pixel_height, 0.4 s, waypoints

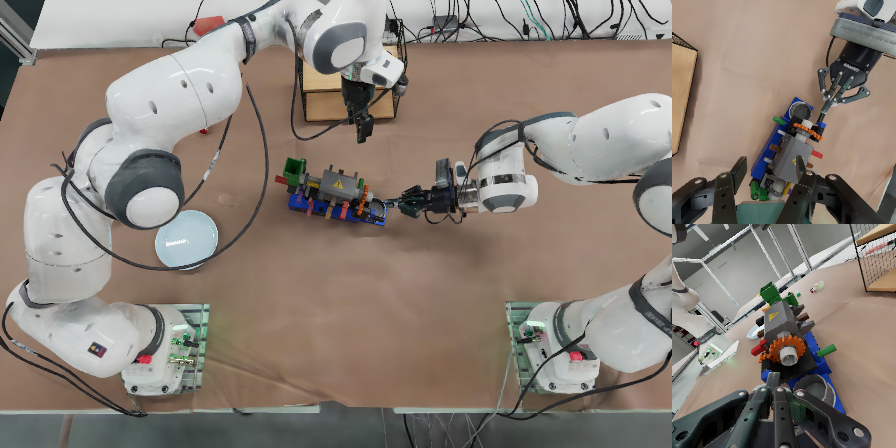R 129 937 387, -94 33 7, 24 52 82, 0. L 36 788 521, -1 98 -20, 32 -19 -93, 59. Camera 1055, -2 94 33, 100 2 0

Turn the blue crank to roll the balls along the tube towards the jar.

R386209079497497500499 L357131266500500500501
